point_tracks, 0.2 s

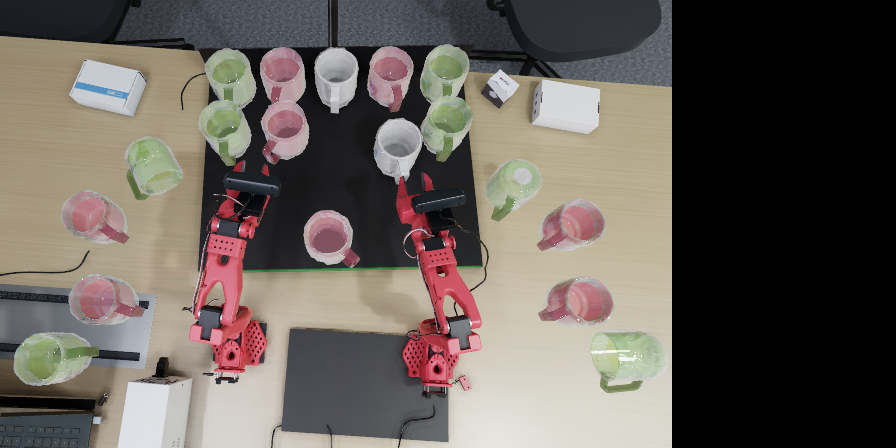R 142 -83 825, -16 -76 63, -99 16 -5, 35. L -146 -101 788, 14 -68 72, 98 17 -3, 35. Camera 919, 0 -25 -97
0: (429.9, 228.9, 0.749)
1: (425.6, 177.9, 0.826)
2: (396.9, 182.6, 0.823)
10: (234.8, 211.5, 0.702)
11: (270.4, 170.6, 0.788)
12: (240.6, 165.4, 0.789)

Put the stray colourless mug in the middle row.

0: (427.9, 230.3, 0.752)
1: (423.8, 179.3, 0.829)
2: (395.2, 184.0, 0.826)
10: (233.4, 211.2, 0.701)
11: (269.4, 170.3, 0.786)
12: (239.2, 165.0, 0.788)
